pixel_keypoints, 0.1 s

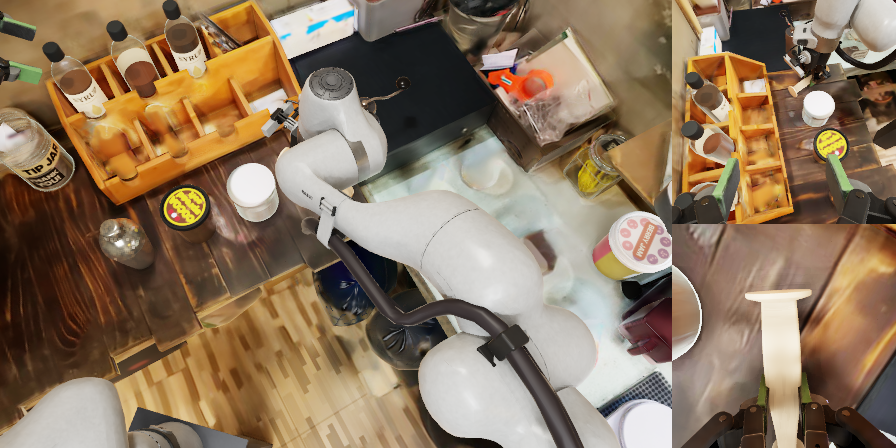R -48 -105 1039, -12 32 94, 56 -76 33, 28. L -422 -237 667, 68 5 73, 34 86 -37, 77. Camera 1051, 0 -39 -92

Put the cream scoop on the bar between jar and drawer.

R483391503475433507481423499 L114202500205286500197210500
